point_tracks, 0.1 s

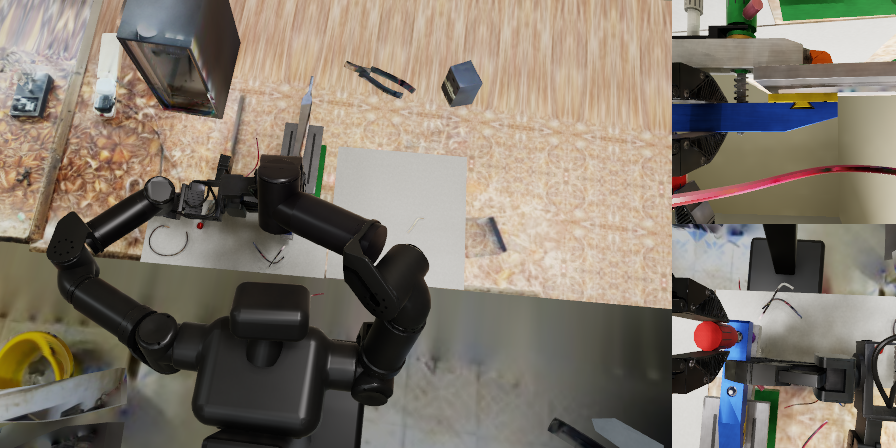R -124 -21 1274, -4 28 96, 5 -96 28, 29. L -123 -42 1364, 100 9 -1, 2 -27 -96, 26. Camera 1445, 0 -28 -96
0: (282.5, 199.5, 1.158)
1: (284.5, 225.0, 1.267)
2: (286.1, 205.9, 1.280)
10: (243.3, 203.7, 1.365)
11: (288.3, 205.3, 1.341)
12: (289.6, 210.6, 1.386)

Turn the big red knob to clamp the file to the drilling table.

0: (281.9, 199.7, 1.158)
1: (285.1, 219.2, 1.271)
2: (286.2, 211.5, 1.276)
10: (243.3, 203.6, 1.364)
11: (288.7, 206.8, 1.354)
12: (289.2, 209.1, 1.373)
